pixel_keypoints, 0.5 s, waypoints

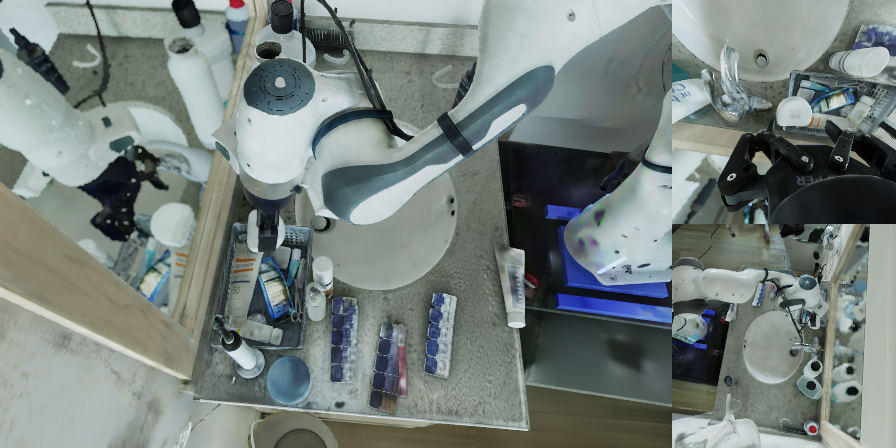R -120 -8 740, -18 38 91, 4 92 -38, 88. Camera 788, 0 -46 -89

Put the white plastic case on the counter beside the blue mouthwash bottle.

R431468582429470569427550573
